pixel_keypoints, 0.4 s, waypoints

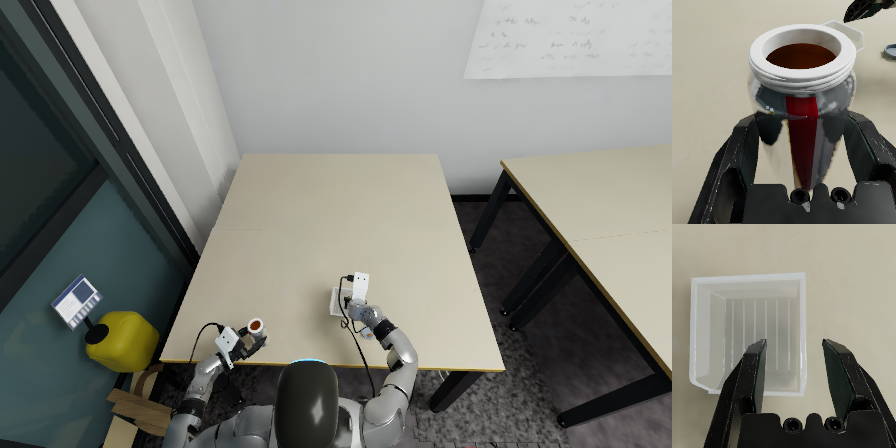R 66 272 1096, 1 5 100, 98 18 -2, 37. L -242 338 958, 67 -40 62, 73 48 -48, 52. Camera 1066, -2 -67 -74

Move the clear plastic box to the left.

R520629534514616530525619530 L388701500426667510420657490
